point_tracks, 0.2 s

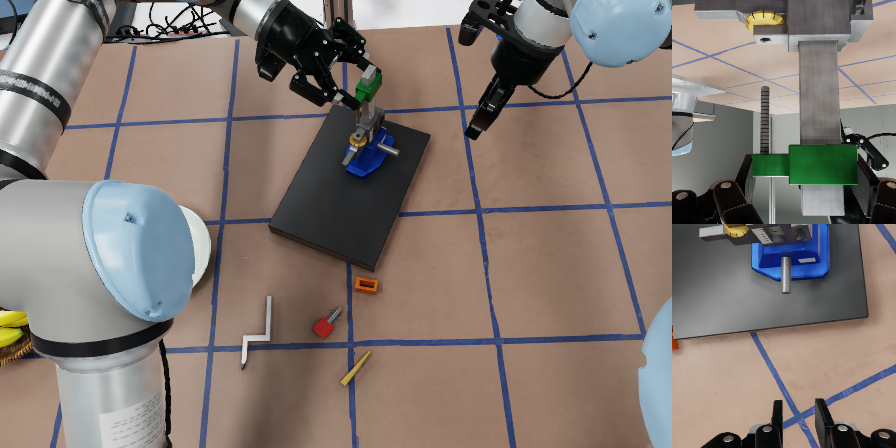R 222 -155 746, -22 53 82, 47 -67 57, 26. L 45 -208 726, 82 55 13, 49 -81 33, 66. Camera 808, -5 -41 -91
0: (516.2, 65.3, 0.648)
1: (471.3, 134.5, 0.733)
2: (480.0, 118.5, 0.759)
10: (300.7, 42.0, 0.710)
11: (378.3, 69.5, 0.740)
12: (352.0, 109.3, 0.711)

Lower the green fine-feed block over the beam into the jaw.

0: (516.1, 65.3, 0.648)
1: (471.2, 134.4, 0.733)
2: (480.0, 118.5, 0.759)
10: (302.0, 49.8, 0.725)
11: (372.2, 85.4, 0.748)
12: (358.4, 106.3, 0.733)
